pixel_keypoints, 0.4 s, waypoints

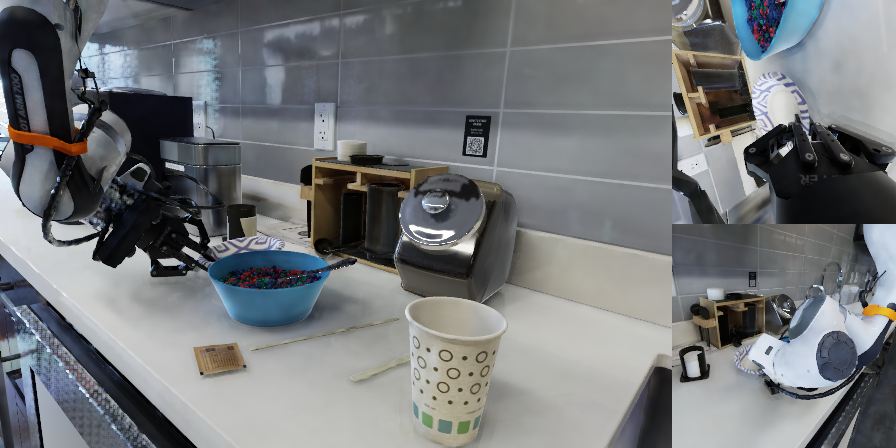R -220 73 807, 69 53 49, -58 81 -7, 14. Camera 283, 3 -97 -23

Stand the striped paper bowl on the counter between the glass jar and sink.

R302432472370483473355509471
